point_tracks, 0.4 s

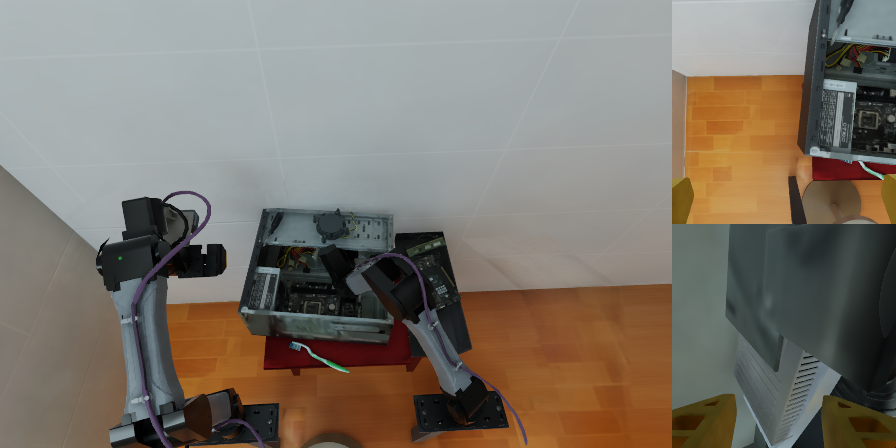R 50 96 1210, 19 -36 91, 9 93 35, 37. L -299 76 778, 1 10 100, 100 -5 -1, 93. Camera 1108, -2 -57 -82
0: (345.3, 270.9, 1.100)
1: (350.7, 245.4, 1.200)
2: (352.1, 261.3, 1.220)
10: (167.3, 260.2, 0.659)
11: (220.6, 259.1, 0.778)
12: (167.0, 261.5, 0.779)

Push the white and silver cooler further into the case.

0: (347.7, 277.2, 1.070)
1: (348.3, 252.7, 1.176)
2: (349.9, 269.5, 1.192)
